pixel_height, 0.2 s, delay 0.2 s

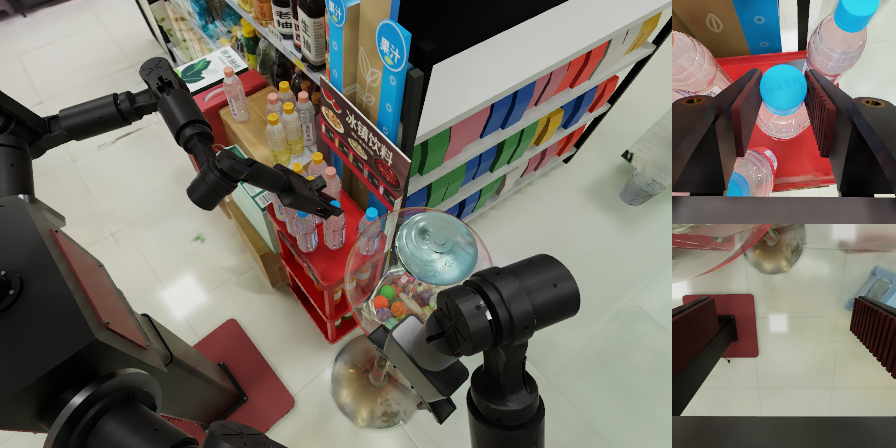R 102 686 106, -1 100 2, 64 2 -77, 86. L -13 827 540, 49 83 29, 50 0 -86, 30. Camera 1038, -1 86 51, 100 1 0

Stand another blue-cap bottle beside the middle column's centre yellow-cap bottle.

L329201206500499499492
